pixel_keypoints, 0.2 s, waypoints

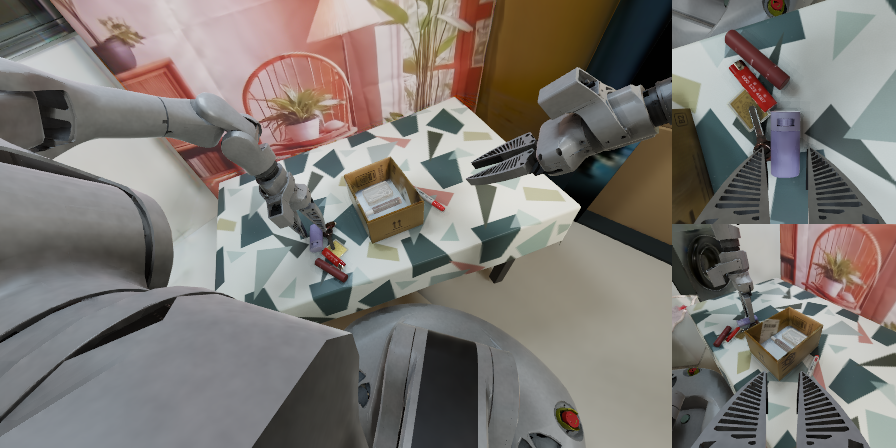R 291 -108 556, -52 19 83, 45 -77 46, 40. L -66 18 791, 36 56 75, -93 27 25, 52. Base. Head 25 54. Camera 643, -22 -59 -78

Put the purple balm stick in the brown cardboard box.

R709384500638439497644406502 L458474504466516505491505502 B500500500 E500499
